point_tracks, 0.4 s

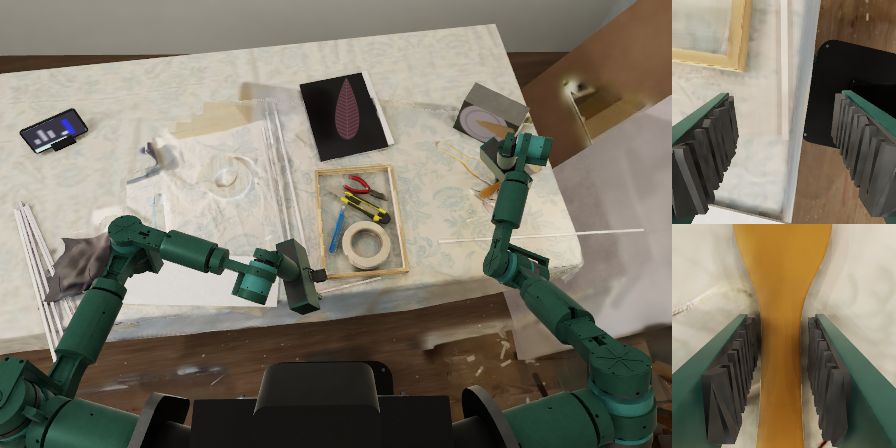R 476 -120 1298, 30 20 93, 53 78 -34, 25. L -54 157 1125, 25 32 91, 25 89 -39, 47. Camera 1155, 1 -40 -92
0: (505.1, 168.5, 1.186)
1: (498.0, 176.0, 1.306)
2: (508.4, 187.8, 1.290)
10: (298.1, 277.1, 1.015)
11: (317.4, 300.7, 1.112)
12: (311.0, 275.0, 1.138)

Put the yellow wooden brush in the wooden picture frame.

0: (505.5, 168.0, 1.175)
1: (500.2, 177.8, 1.291)
2: (506.8, 185.3, 1.282)
10: (298.2, 277.1, 1.015)
11: (317.4, 300.6, 1.112)
12: (311.2, 275.1, 1.137)
